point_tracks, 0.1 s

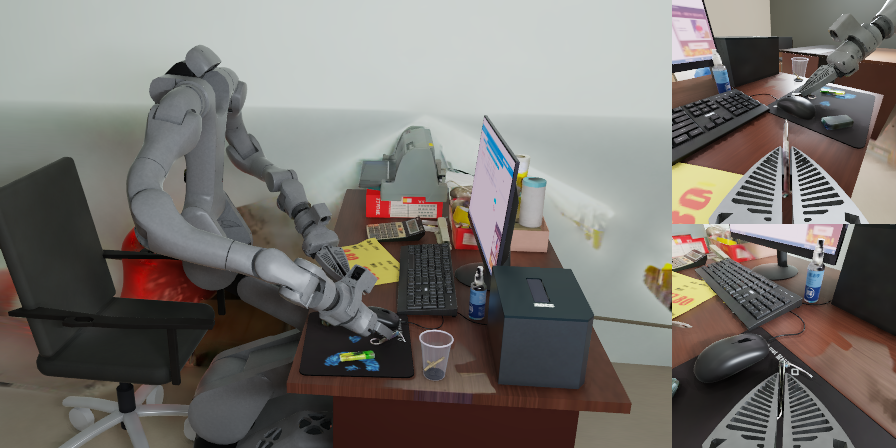R 117 255 1600, 55 42 72, 69 25 -67, 4. L 22 143 1840, 47 68 -56, -85 17 -50, 9. Camera 810, 0 -94 -34
0: (359.4, 316.7, 1.513)
1: (382.5, 331.6, 1.608)
2: (390.3, 335.4, 1.592)
10: (323.8, 246.0, 1.907)
11: (339.8, 278.5, 1.832)
12: (349.0, 276.2, 1.847)

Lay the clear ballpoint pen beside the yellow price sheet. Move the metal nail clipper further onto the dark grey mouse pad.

0: (359.4, 316.8, 1.513)
1: (383.2, 331.9, 1.607)
2: (389.6, 335.0, 1.593)
10: (326.8, 253.7, 1.893)
11: (342.4, 286.5, 1.816)
12: (350.1, 284.6, 1.827)
